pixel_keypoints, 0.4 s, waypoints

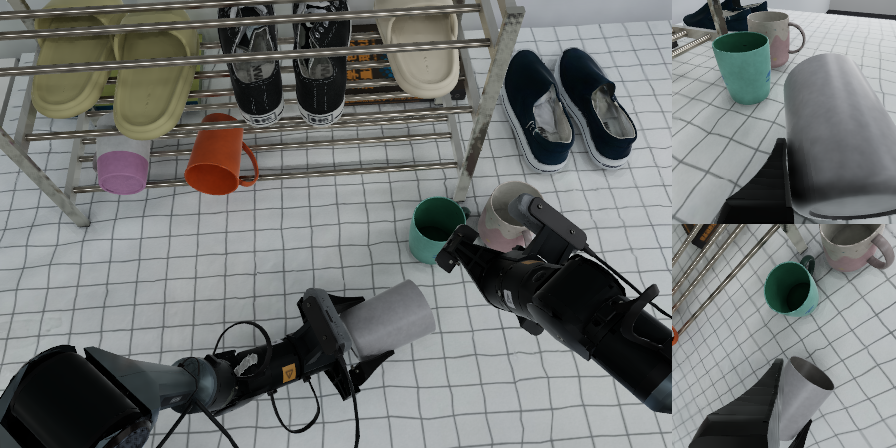R 179 62 696, -11 -2 99, 80 59 11, 99. L 47 147 784, 82 -18 54, 44 81 -39, 77. Camera 837, -1 -47 -88

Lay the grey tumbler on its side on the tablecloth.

R688594500605531499682617500 L460722533544727529531670512
